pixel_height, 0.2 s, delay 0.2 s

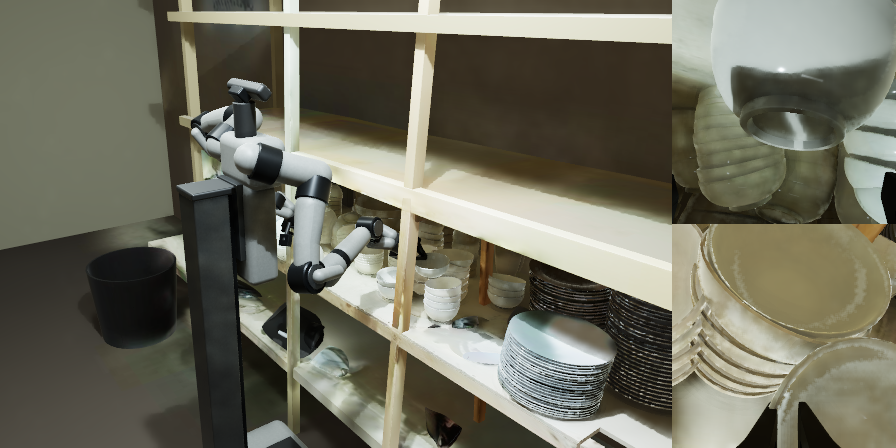R 268 720 1679, 76 54 36, 58 -34 -74, 8. L -104 764 1981, 41 79 45, -84 13 53, 88. Camera 906, 0 34 94, 100 0 0

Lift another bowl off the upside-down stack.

R429258183489505497492 L308235140509502504502
